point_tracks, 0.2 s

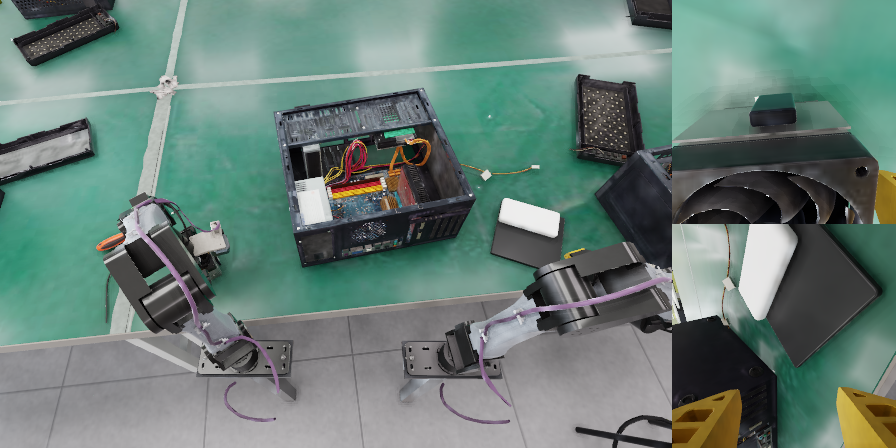R 510 96 817, -21 -37 91, 18 90 41, 48. L -331 102 916, 15 45 88, 42 78 -47, 92. Camera 876, -3 -50 -86
0: (619.0, 298.3, 0.709)
1: (571.3, 254.5, 0.803)
2: (568.8, 281.0, 0.831)
10: (174.5, 246.2, 0.811)
11: (206.4, 285.4, 0.890)
12: (195.0, 247.3, 0.942)

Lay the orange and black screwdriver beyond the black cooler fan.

0: (619.0, 298.2, 0.709)
1: (571.3, 254.4, 0.803)
2: (568.9, 281.0, 0.831)
10: (164.0, 235.2, 0.769)
11: (198.6, 277.7, 0.847)
12: (187.2, 238.3, 0.901)
